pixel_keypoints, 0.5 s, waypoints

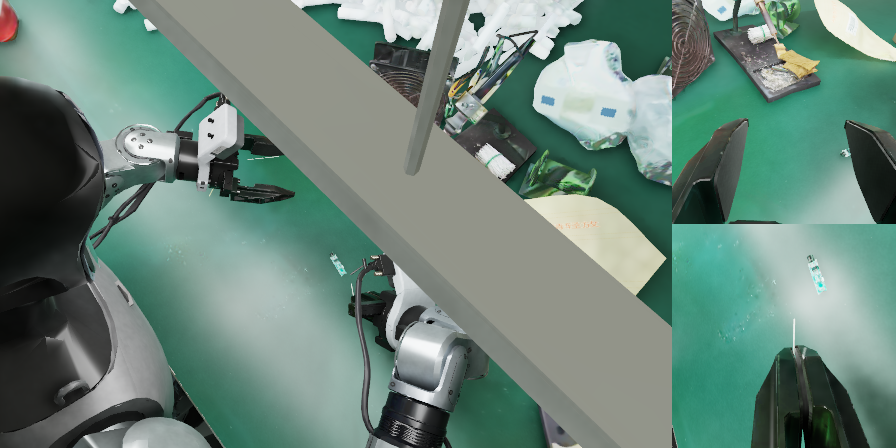R 29 95 668, -52 -15 84, 85 3 53, 0. L -64 -64 684, 95 10 29, 4 90 -44, 57. Camera 722, 0 -38 -92

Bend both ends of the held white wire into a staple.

R581627523507570504518575508 L368480509464538483469460479
